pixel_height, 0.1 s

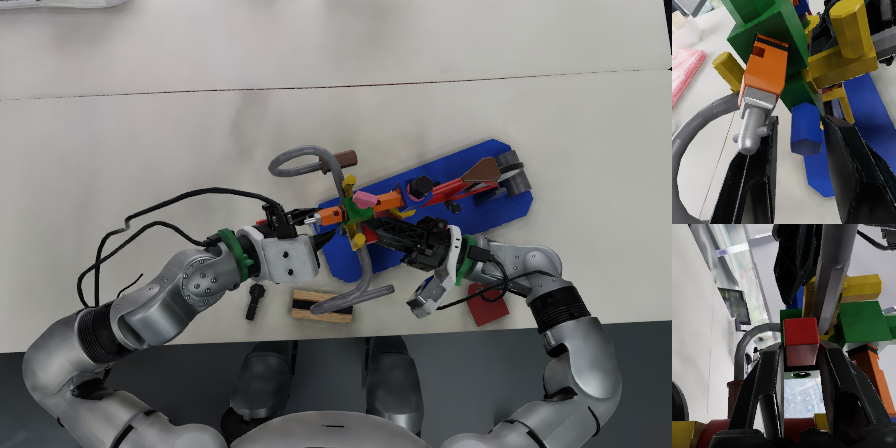R 34 687 99, -94 -19 27, 22 -97 9, 16. L -22 673 101, 79 46 40, 21 42 -88, 22. Camera 862, -1 99 15, 100 1 0

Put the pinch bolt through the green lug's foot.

R370226174500500500515 L324223189500500500499
